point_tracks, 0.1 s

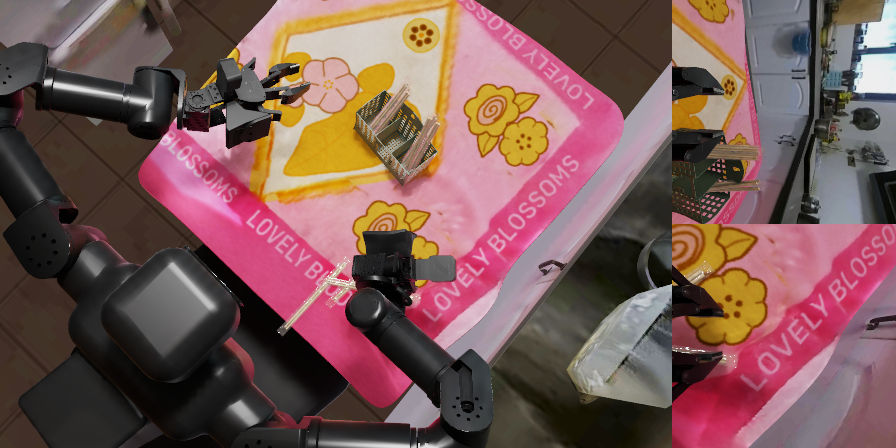R 159 114 1387, 37 17 91, 1 98 -18, 34. L -74 -292 1305, 89 -37 27, 43 88 -19, 36. Camera 1473, 0 -17 -99
0: (394.1, 271.9, 1.278)
1: (410.2, 265.0, 1.392)
2: (410.9, 290.1, 1.382)
10: (243.8, 97.8, 1.272)
11: (304.9, 90.3, 1.299)
12: (293.3, 67.1, 1.310)

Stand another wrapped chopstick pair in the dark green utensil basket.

0: (399.4, 278.0, 1.284)
1: (410.8, 271.5, 1.402)
2: (408.9, 296.8, 1.392)
10: (243.8, 97.8, 1.271)
11: (304.9, 90.3, 1.299)
12: (293.3, 67.1, 1.310)
